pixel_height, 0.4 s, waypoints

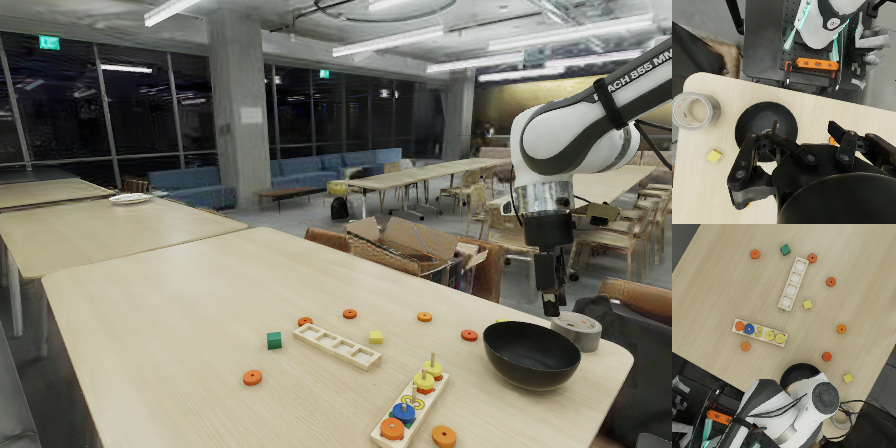R 369 314 575, 8 95 -30, -61 -19 -77, 84. Camera 485, 0 26 97, 100 2 0

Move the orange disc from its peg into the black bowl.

R540320162502514500469
